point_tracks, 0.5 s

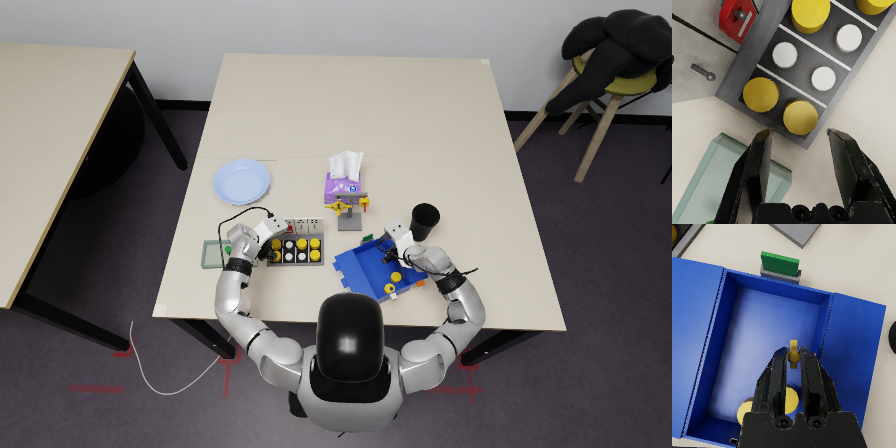R 151 78 1077, -33 -3 94, 81 -53 27, 8. L -190 79 1114, 29 29 91, 53 74 -40, 39. Camera 1077, 1 -48 -87
0: (411.2, 256.4, 0.964)
1: (385.5, 254.4, 1.073)
2: (393.1, 249.0, 1.081)
10: (251.0, 240.9, 1.004)
11: (275.9, 258.9, 1.102)
12: (266.6, 243.4, 1.126)

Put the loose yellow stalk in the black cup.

0: (427.2, 240.9, 0.934)
1: (403.5, 233.1, 1.047)
2: (410.0, 230.8, 1.050)
10: (251.1, 240.6, 1.004)
11: (276.1, 258.7, 1.101)
12: (266.7, 243.1, 1.125)
